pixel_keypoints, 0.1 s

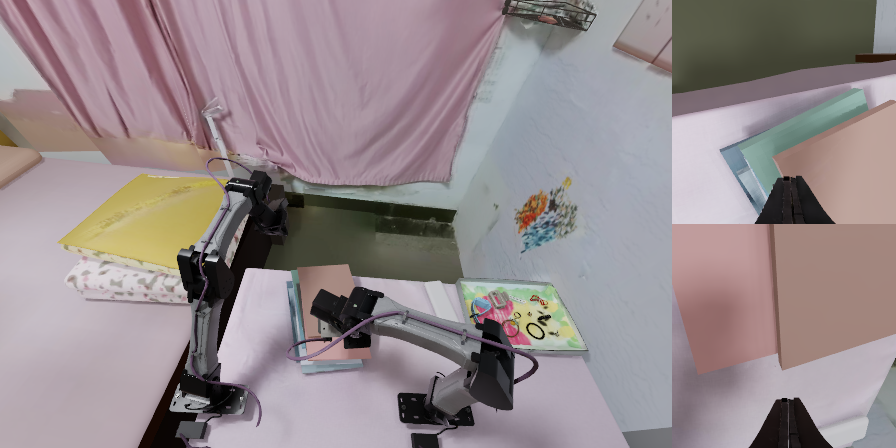R 56 290 737, 8 43 90, -6 -90 43, 0. L -177 30 907, 42 51 75, 90 -16 -40, 0. Camera 924, 3 -67 -74

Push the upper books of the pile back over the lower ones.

R513676484518679489517668488 L437489530461517518456519519
